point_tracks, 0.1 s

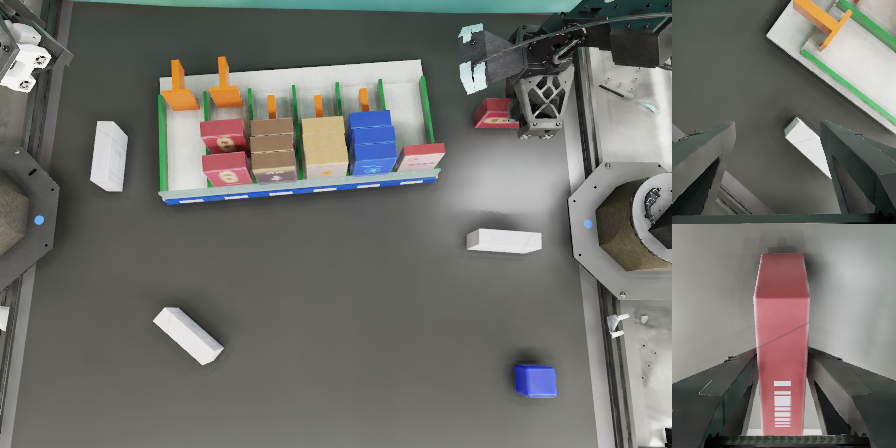R 266 -174 695, -3 22 98, -1 -98 22, 20. L -315 -202 502, 29 -11 95, 68 72 -12, 42. Camera 677, 4 -21 -98
0: (549.9, 64.9, 0.578)
1: (512.7, 121.2, 0.690)
2: (510.3, 97.2, 0.699)
10: (-76.8, 1.6, 0.388)
11: (65.6, 59.0, 0.499)
12: (31.3, 20.7, 0.506)

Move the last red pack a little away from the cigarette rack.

0: (549.9, 65.2, 0.578)
1: (513.3, 127.8, 0.689)
2: (509.7, 91.1, 0.702)
10: (-76.8, 1.6, 0.388)
11: (65.8, 59.2, 0.499)
12: (31.1, 20.7, 0.506)
